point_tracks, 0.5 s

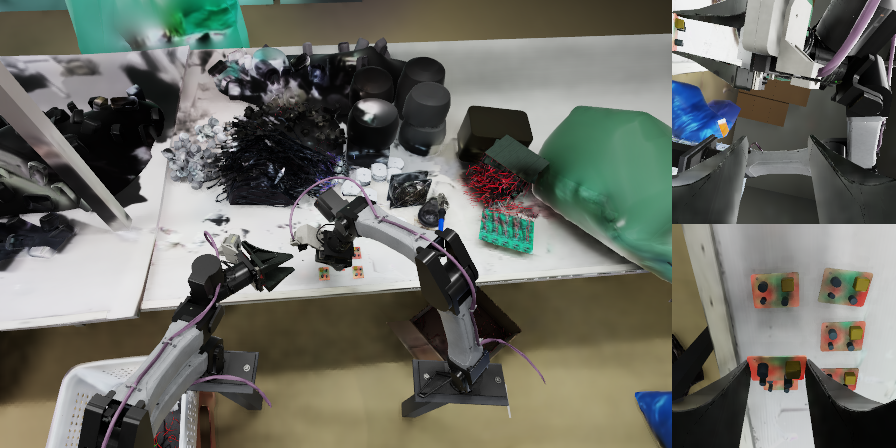R 3 105 1035, -36 54 76, -4 -82 57, 40. L -116 92 884, 77 -44 46, 1 -72 -70, 45. Camera 1003, 2 -53 -85
0: (354.3, 239.9, 0.944)
1: (337.5, 271.4, 1.018)
2: (336.5, 252.4, 1.052)
10: (242.3, 289.1, 0.828)
11: (285.8, 253.7, 0.861)
12: (288.2, 271.3, 0.906)

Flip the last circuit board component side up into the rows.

0: (340.7, 246.7, 0.953)
1: (339.3, 272.1, 1.047)
2: (338.0, 260.2, 1.066)
10: (242.4, 289.2, 0.829)
11: (285.9, 254.0, 0.862)
12: (288.2, 271.6, 0.907)
